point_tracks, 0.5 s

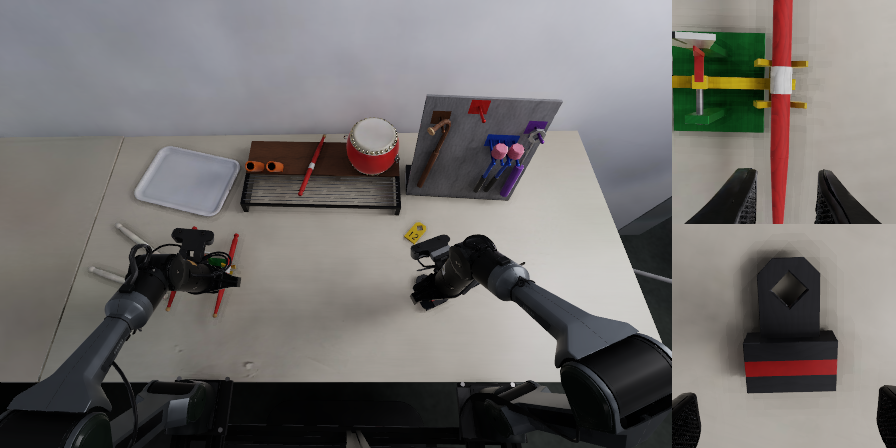R 231 151 788, 1 45 89, 91 -37 17, 82. L -270 122 774, 5 21 98, 99 10 -7, 25. Camera 850, -2 -45 -89
0: (455.3, 274.6, 0.681)
1: (419.7, 301.4, 0.780)
2: (459.2, 282.8, 0.797)
10: (187.0, 275.9, 0.657)
11: (222.2, 280.8, 0.773)
12: (202.4, 278.6, 0.776)

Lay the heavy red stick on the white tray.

0: (455.4, 274.6, 0.682)
1: (420.4, 302.0, 0.780)
2: (459.8, 283.6, 0.798)
10: (192.3, 282.1, 0.686)
11: (225.5, 285.9, 0.802)
12: (206.2, 283.7, 0.805)
